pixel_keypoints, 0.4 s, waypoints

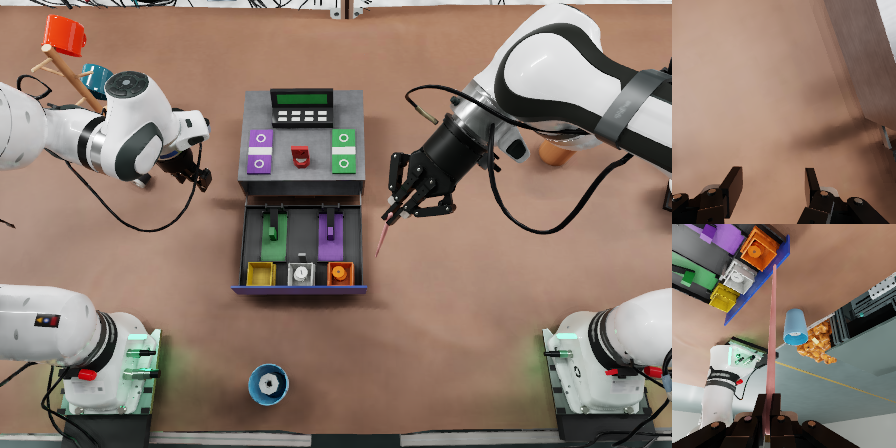R 88 -12 698, -58 68 45, 64 72 -27, 7. L -341 -97 1049, 2 38 93, 92 36 -17, 56. Camera 1033, -1 -36 -93

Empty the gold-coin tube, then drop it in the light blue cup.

R607405499550482498559496501 L273405531314433535291418533
